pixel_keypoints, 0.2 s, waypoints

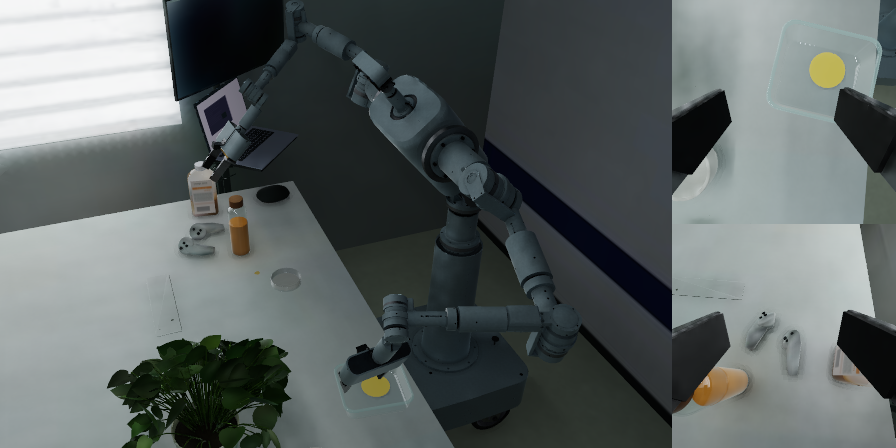R -435 -184 2215, -61 77 17, -44 -51 74, 88. L 63 381 1564, -20 50 85, 90 -25 36, 88. Base. Head 0 39. Camera 1373, 0 -83 -56

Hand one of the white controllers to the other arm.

R396380500380431502371412498 L538708500543721499507741501 B509498500
